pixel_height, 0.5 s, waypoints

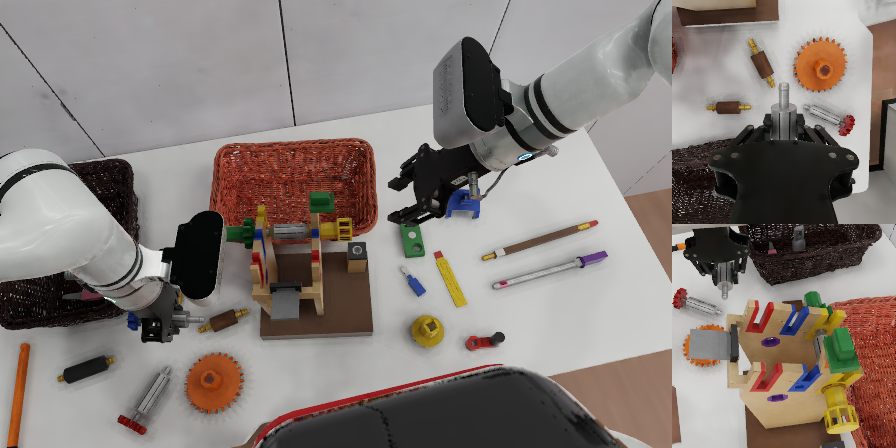R 81 495 284, -53 85 4, 6 -1 100, 41. L -225 620 167, -4 100 1, -1 1 -100, 24. Camera 792, 0 89 45, 100 0 0

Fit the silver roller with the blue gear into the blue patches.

R401199297500500500499 L221263301500497498476
